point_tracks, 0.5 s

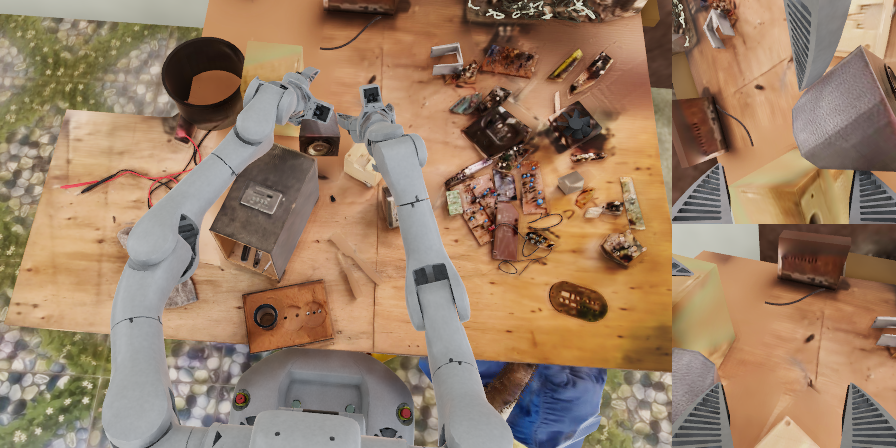R 69 -275 1401, -9 -38 92, 98 -18 2, 116. L -72 -309 1378, 14 -25 96, -35 89 28, 120. Camera 1407, 1 -36 -93
0: (371.1, 122.8, 1.290)
1: (336.8, 117.5, 1.400)
2: (391.1, 107.5, 1.402)
10: (295.8, 98.1, 1.263)
11: (296.7, 123.6, 1.398)
12: (316.1, 68.5, 1.359)

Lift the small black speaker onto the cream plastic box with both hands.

0: (378.4, 125.3, 1.286)
1: (341.3, 119.9, 1.393)
2: (397.1, 109.9, 1.400)
10: (312.8, 100.1, 1.258)
11: (313.2, 125.6, 1.393)
12: (333.6, 70.5, 1.353)
